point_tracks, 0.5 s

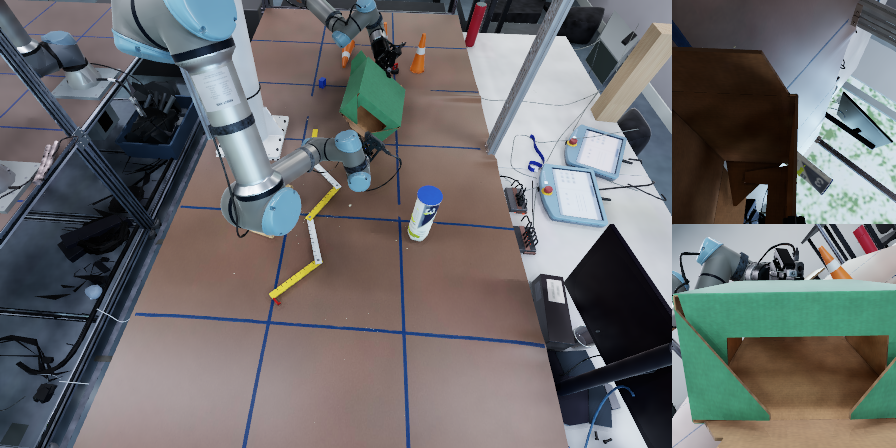R 88 -344 1349, 3 -68 73, 79 46 40, 0. L 220 -631 1456, 16 93 -32, 63 -35 -70, 4. Camera 995, 0 -57 -82
0: (359.0, 152.7, 1.261)
1: (356.5, 135.2, 1.345)
2: (360.3, 138.1, 1.353)
10: (382.1, 53.8, 1.494)
11: (389.9, 73.8, 1.448)
12: (385.8, 77.5, 1.464)

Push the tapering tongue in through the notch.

0: (370.4, 139.1, 1.253)
1: (367.2, 122.3, 1.337)
2: (371.1, 125.3, 1.345)
10: (382.1, 53.8, 1.494)
11: (389.6, 74.1, 1.449)
12: (386.1, 77.2, 1.463)
